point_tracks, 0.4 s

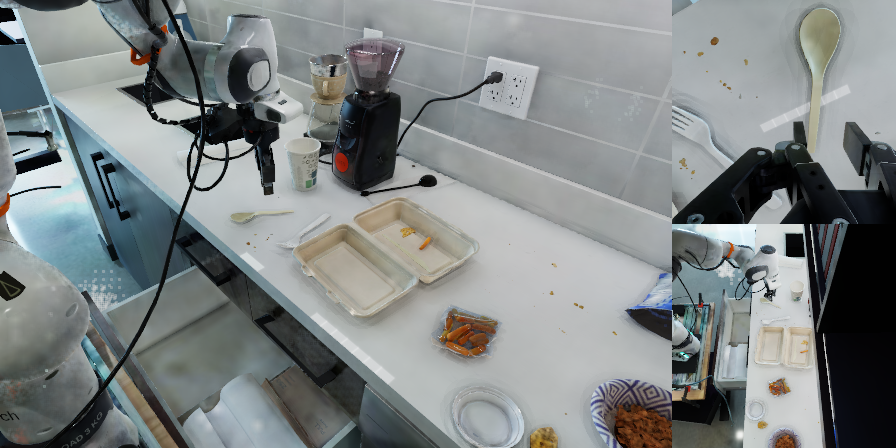R -153 -85 968, 0 81 58, -27 -56 78, 35. Camera 576, 0 -81 -58
0: (261.6, 135.3, 0.897)
1: (269.1, 191.8, 0.946)
2: (265.4, 179.6, 0.989)

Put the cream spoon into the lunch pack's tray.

0: (258.5, 154.0, 0.922)
1: (265.8, 208.3, 0.970)
2: (262.2, 196.0, 1.013)
